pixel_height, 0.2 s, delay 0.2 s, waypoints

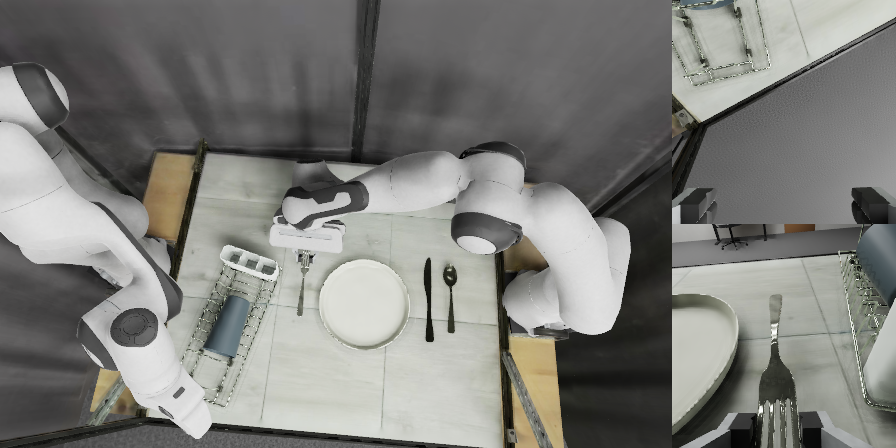R -65 1174 329, -5 72 -69, -99 5 13, 23. L -309 942 -56, -2 87 -50, 85 -25 -47, 76. Camera 1234, 1 94 34, 100 -2 0

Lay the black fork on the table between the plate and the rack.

R301259030496496505477 L172415291500501500501
